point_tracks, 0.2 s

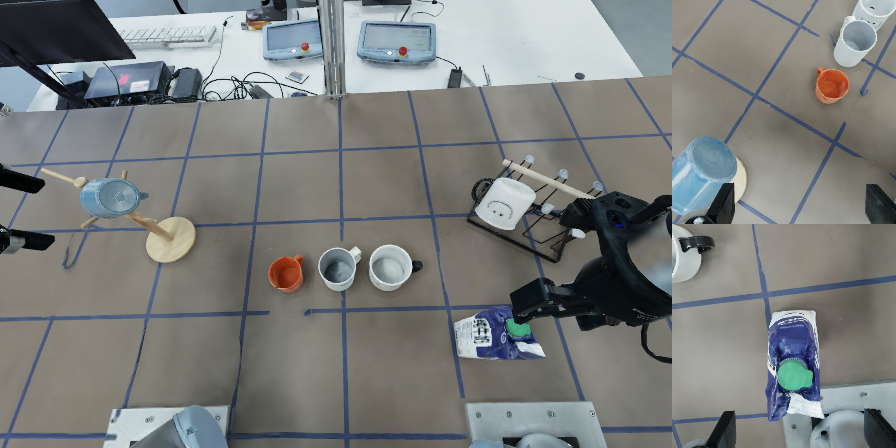R 299 136 397, -1 56 83, 100 8 -4, 86. L -359 -12 348, 33 23 92, 52 76 -38, 87. Camera 697, -5 -41 -91
0: (619.8, 288.5, 0.297)
1: (509.4, 316.5, 0.399)
2: (586.5, 323.9, 0.394)
10: (-136.0, 177.7, 0.238)
11: (51.5, 248.9, 0.327)
12: (40.0, 183.7, 0.368)

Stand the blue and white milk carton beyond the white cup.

0: (596.4, 290.9, 0.324)
1: (498.2, 316.6, 0.426)
2: (570.9, 323.5, 0.421)
10: (-135.9, 177.5, 0.238)
11: (51.5, 248.8, 0.327)
12: (40.0, 183.6, 0.368)
